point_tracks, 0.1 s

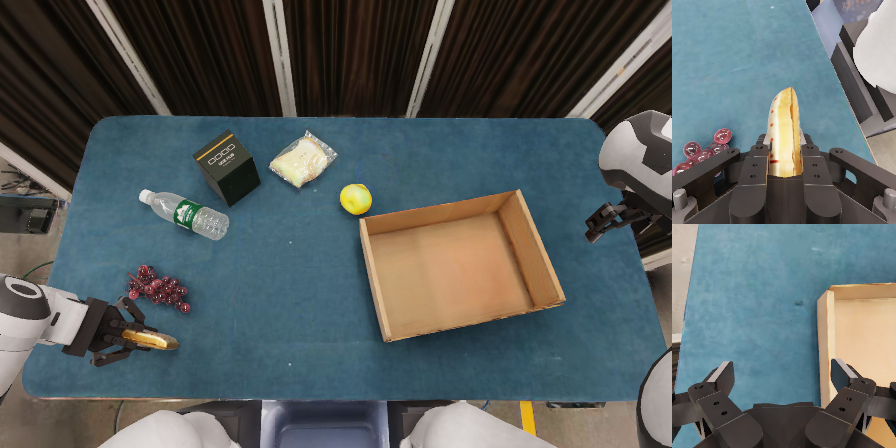R 516 16 719, 4 55 84, -98 18 -7, 85. L -378 228 772, 56 42 71, -25 91 -35, 17. Camera 885, 1 -36 -93
0: (656.2, 193.1, 0.618)
1: (639.9, 227.6, 0.723)
2: (587.5, 237.8, 0.715)
10: (84.7, 324.1, 0.686)
11: (142.5, 348.1, 0.765)
12: (150.2, 329.2, 0.778)

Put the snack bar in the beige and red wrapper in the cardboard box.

0: (656.2, 193.1, 0.618)
1: (639.8, 227.6, 0.723)
2: (587.5, 237.8, 0.715)
10: (72.6, 322.6, 0.656)
11: (136.0, 343.1, 0.737)
12: (140.5, 332.4, 0.744)
